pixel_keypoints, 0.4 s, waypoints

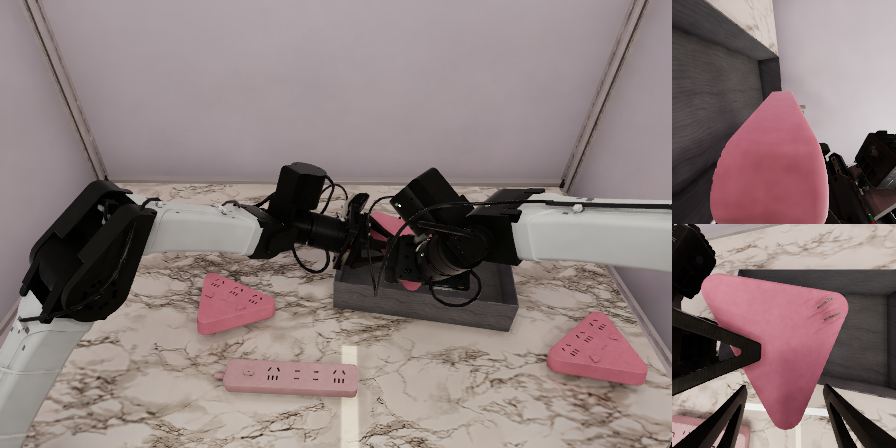R 127 75 708, -13 26 96, 99 13 10, 78. L 94 42 741, 96 24 15, 27 -66 -70, 30. Camera 632, 1 -77 -64

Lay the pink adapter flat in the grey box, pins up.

R605547506547563503608574506 L487512500558531514553542486
